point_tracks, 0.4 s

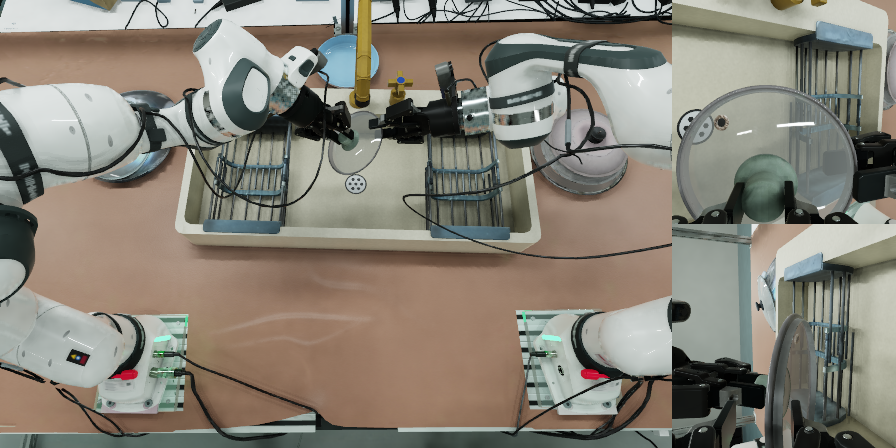R 88 -205 862, -93 8 36, 37 32 87, 43. L 16 -194 878, 63 28 72, 77 -18 -61, 32. Camera 1035, -2 -32 -95
0: (433.1, 119.6, 0.818)
1: (372.6, 121.6, 0.834)
2: (380.7, 136.8, 0.889)
10: (306.0, 110.0, 0.792)
11: (352.7, 132.5, 0.863)
12: (334.4, 140.0, 0.894)

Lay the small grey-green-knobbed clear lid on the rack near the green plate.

0: (469.6, 113.9, 0.794)
1: (406.6, 117.0, 0.812)
2: (413.2, 132.5, 0.867)
10: (300.5, 106.7, 0.785)
11: (340.7, 133.0, 0.868)
12: (333.3, 135.8, 0.880)
